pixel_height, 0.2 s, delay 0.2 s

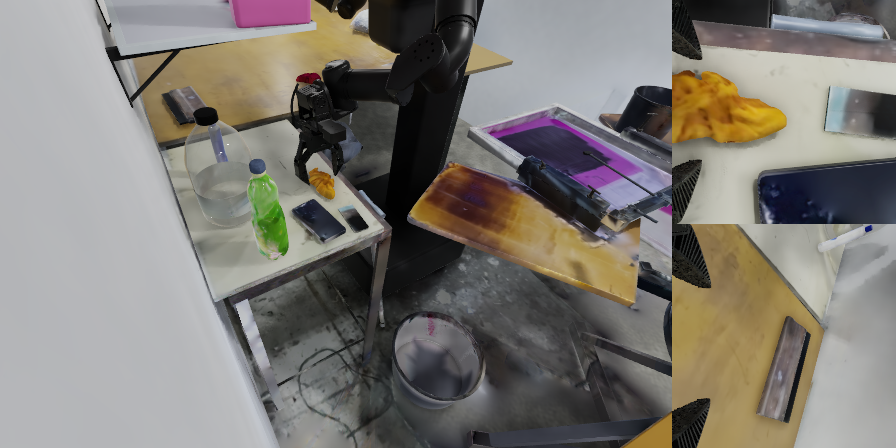R -342 405 1524, -42 58 -70, -85 2 53, 95. L -41 640 797, 9 98 -15, -84 -1 -54, 87. Camera 645, 0 71 70, 100 0 0

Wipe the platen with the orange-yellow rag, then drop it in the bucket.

L323185004500499500489
